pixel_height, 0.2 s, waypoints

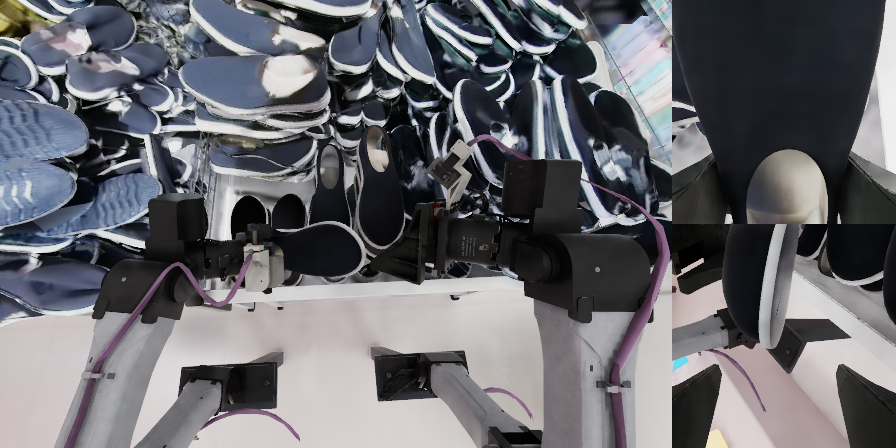R 90 413 106, -83 49 27, 56 72 41, 71. L -80 510 139, 87 44 22, 4 38 -92, 56. Camera 764, 2 94 35, 100 -3 0

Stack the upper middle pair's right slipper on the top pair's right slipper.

R387255358498499500501 L286249261502500502486
